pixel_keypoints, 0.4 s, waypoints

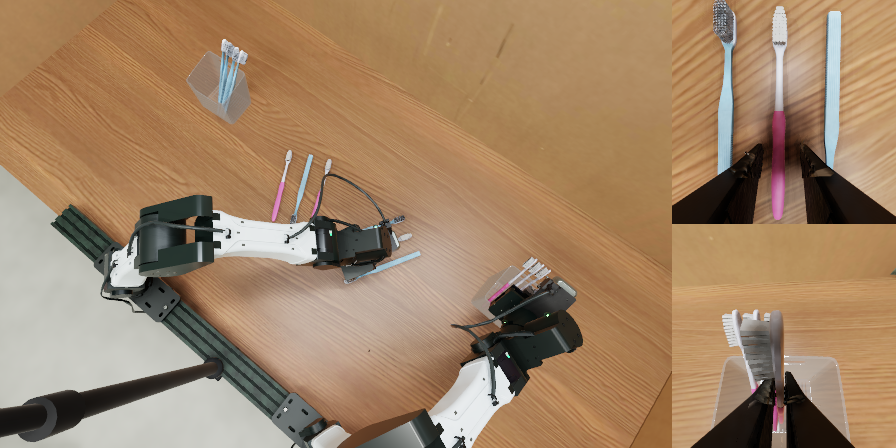R 374 133 812, 50 -41 76, 75 64 -15, 4. L 62 66 945, 36 10 93, 35 91 -23, 35. Camera 946, 1 -26 -97

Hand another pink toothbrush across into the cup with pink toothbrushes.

R681658500688598499696608500 L507542513529564512519526513
